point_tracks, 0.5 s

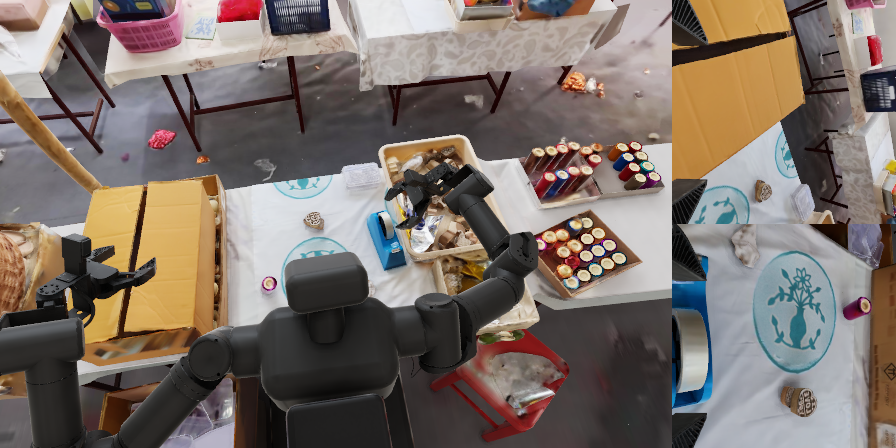R 172 -29 1327, -67 52 53, -26 -83 49, 108. L -478 69 966, 23 -38 89, 96 25 -14, 108. Camera 1288, -2 -49 -87
0: (415.3, 195.4, 1.263)
1: (393.6, 231.5, 1.295)
2: (381.4, 199.9, 1.358)
10: (102.0, 277.2, 0.859)
11: (163.0, 259.2, 0.957)
12: (116.2, 245.7, 0.975)

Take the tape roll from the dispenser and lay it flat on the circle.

0: (419.3, 195.7, 1.266)
1: (397.7, 231.9, 1.296)
2: (384.1, 200.5, 1.356)
